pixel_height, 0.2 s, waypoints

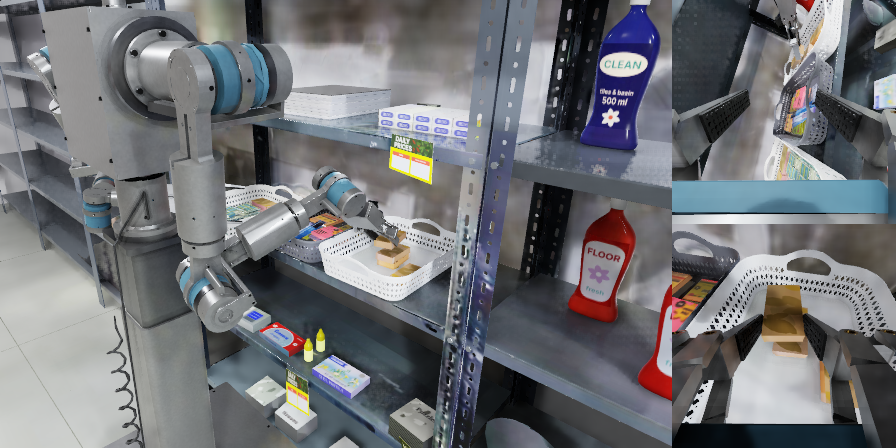R 136 480 1112, 43 64 64, 85 -5 -53, 51. L -241 401 1149, 96 14 23, -5 93 -35, 84. Camera 551, 0 37 93, 100 -1 0

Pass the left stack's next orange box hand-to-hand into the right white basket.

R388246058499509506493 L244205149500500500502
